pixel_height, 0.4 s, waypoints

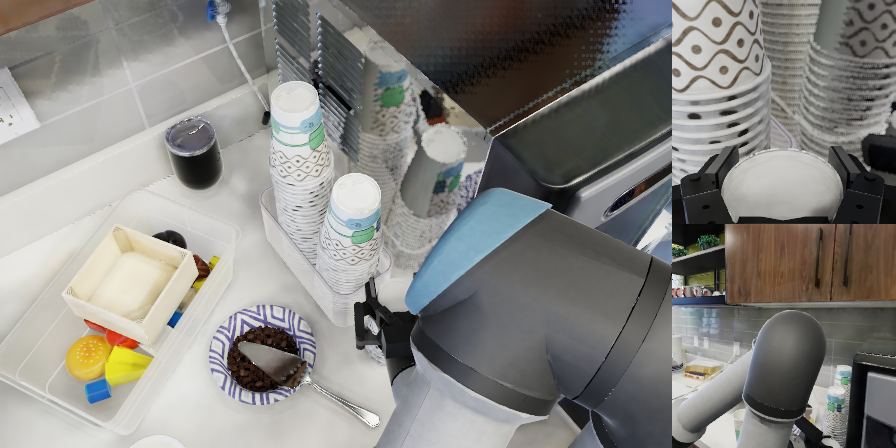R 80 766 416, -14 26 96, 99 0 14, 54. Camera 895, 0 83 56, 100 0 0

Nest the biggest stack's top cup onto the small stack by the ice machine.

R396288130500501500513
